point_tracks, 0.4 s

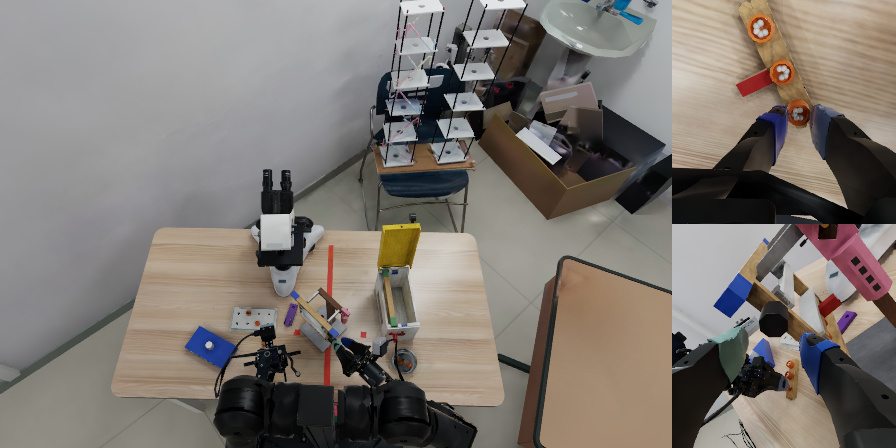R 10 334 1150, -72 -59 37, 49 -6 87, 35. L -191 414 1262, -7 27 96, 98 -18 12, 15. Camera 1325, 1 -52 -85
0: (371.3, 372.6, 1.106)
1: (334.7, 345.0, 1.126)
2: (344.1, 338.9, 1.174)
10: (271.3, 358.8, 1.147)
11: (280.1, 355.9, 1.264)
12: (268.9, 358.3, 1.260)

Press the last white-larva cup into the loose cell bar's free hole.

0: (371.3, 372.6, 1.106)
1: (334.6, 345.0, 1.126)
2: (344.2, 338.8, 1.174)
10: (271.4, 359.2, 1.155)
11: (279.4, 356.4, 1.271)
12: (270.2, 358.5, 1.268)
